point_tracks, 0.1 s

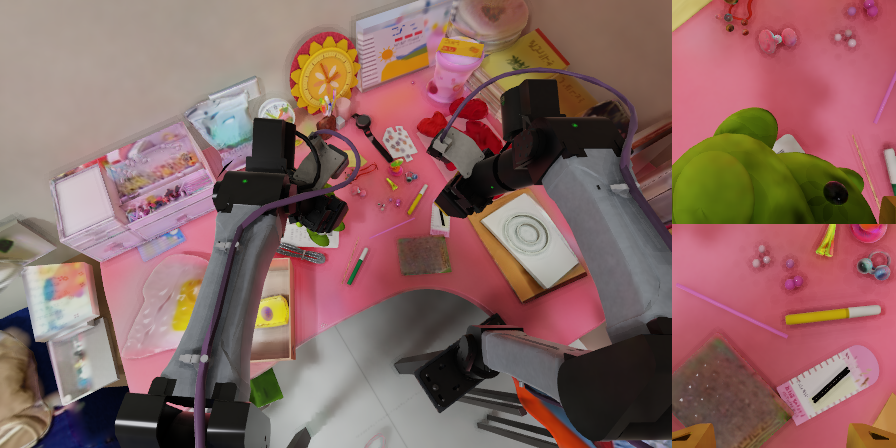R 202 -58 604, -32 12 94, 63 -71 31, 42. L -26 -44 619, 37 -5 93, 79 54 -29, 64. Camera 702, 0 -40 -92
0: (502.3, 173.6, 0.491)
1: (440.1, 203.3, 0.594)
2: (458.7, 179.5, 0.613)
10: (288.3, 198.4, 0.508)
11: (339.7, 211.8, 0.607)
12: (304.0, 188.1, 0.632)

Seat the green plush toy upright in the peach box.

0: (481.7, 160.0, 0.489)
1: (424.1, 194.4, 0.592)
2: (443.7, 170.1, 0.613)
10: (273.3, 202.5, 0.480)
11: (327.8, 208.9, 0.581)
12: (292.4, 186.6, 0.600)
